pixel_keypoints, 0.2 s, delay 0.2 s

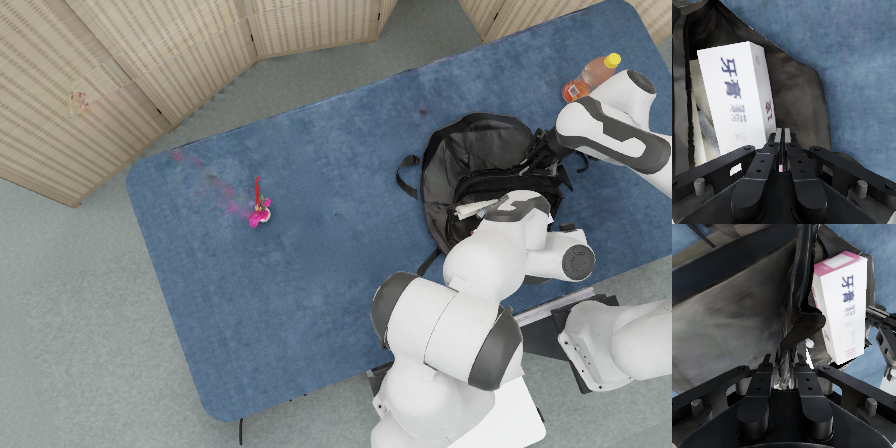R 464 -137 1286, -38 42 83, 4 90 -44, 12. L 462 49 1320, 1 -7 100, 24 97 7, 1. Camera 1383, 0 -16 -99

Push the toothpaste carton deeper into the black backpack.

R727378501690413499691423503 L698518513681517512680509512
